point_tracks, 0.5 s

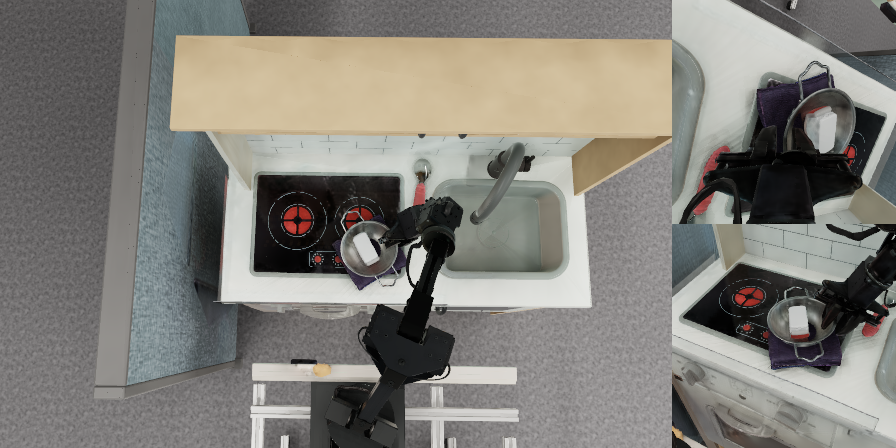R 101 29 1020, -43 30 85, -85 19 -49, 19. Camera 1120, -1 -19 -98
0: (433.5, 219.3, 0.918)
1: (403.1, 238.3, 1.030)
2: (385.3, 242.9, 1.011)

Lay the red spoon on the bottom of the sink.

0: (442.3, 206.7, 0.888)
1: (427.0, 222.9, 1.009)
2: (394.1, 226.3, 0.990)
